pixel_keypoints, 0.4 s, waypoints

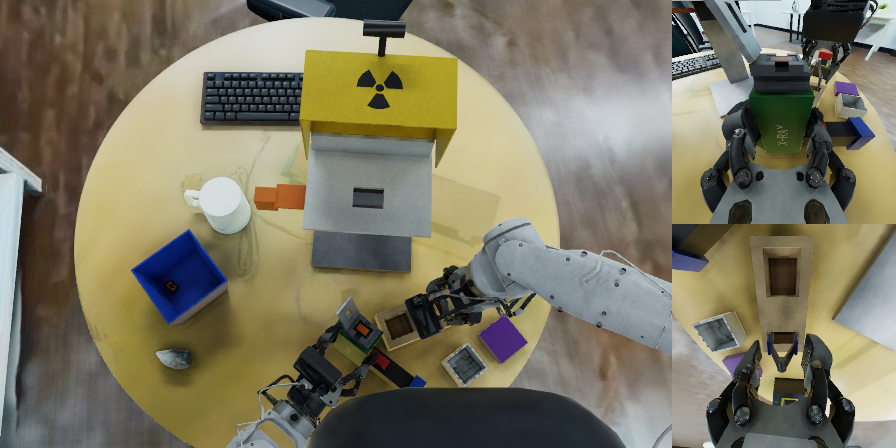R 200 150 964, -27 43 86, -38 -87 31, 57. L 34 203 906, 63 -70 35, 78 59 -21, 66. Camera 1030, 0 -33 -94

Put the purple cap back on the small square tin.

R658579462632644466612580468 L475759500531689504508662496
